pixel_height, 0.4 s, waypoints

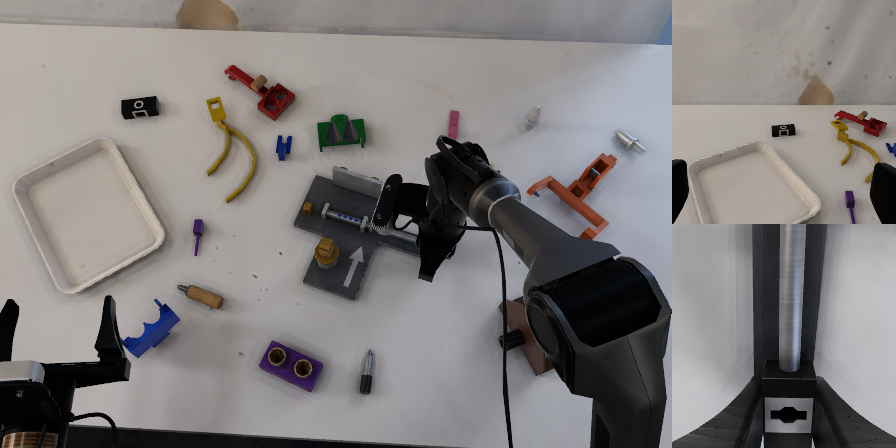R 134 846 365, 2 100 1, 33 -1 94, 24. L -320 654 204, -6 11 99, 100 7 5, 100. Camera 873, -2 90 43, 100 2 0

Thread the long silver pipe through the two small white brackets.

R433246025498501501476 L060311219
